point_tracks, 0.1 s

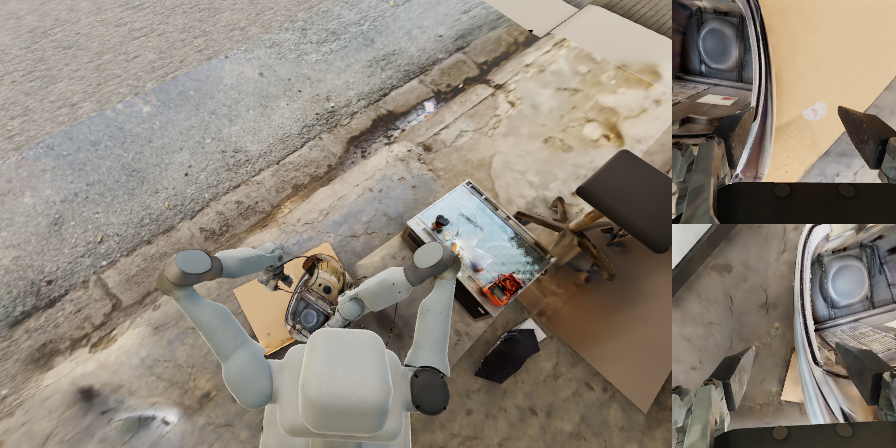R 5 434 1283, -17 48 86, -70 -67 23, 72. L -246 279 1335, 1 54 84, -91 -35 24, 73. Camera 1568, 0 -44 -90
0: (342.1, 315.8, 1.179)
1: (344.4, 329.0, 1.272)
2: (329.9, 313.5, 1.294)
10: (278.3, 273.9, 1.233)
11: (274.5, 280.1, 1.345)
12: (291.7, 287.9, 1.324)

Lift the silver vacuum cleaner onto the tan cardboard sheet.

done
